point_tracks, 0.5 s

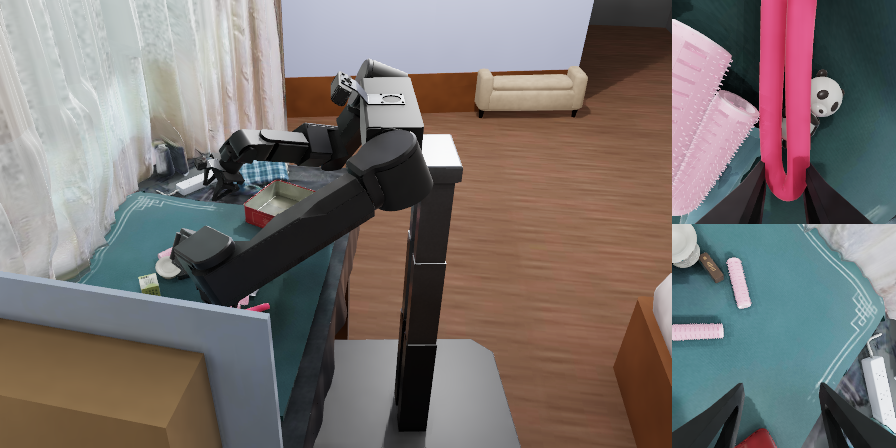R -340 -93 1701, -59 67 46, -49 -74 45, 57. L -254 219 1451, 17 91 38, 64 19 -75, 26. Base. Camera 1035, 0 -83 -56
0: (234.1, 158.6, 1.646)
1: (217.3, 200.3, 1.684)
2: (205.9, 180.0, 1.718)
10: (214.0, 272.7, 1.405)
11: (231.9, 321.0, 1.434)
12: (221.8, 314.9, 1.468)
base: (0.000, 0.000, 0.000)

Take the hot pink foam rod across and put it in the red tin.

0: (238.0, 156.8, 1.620)
1: (232.2, 204.7, 1.636)
2: (218.1, 191.4, 1.686)
10: (213.4, 247.3, 1.377)
11: (224.9, 294.8, 1.423)
12: (220.8, 291.4, 1.438)
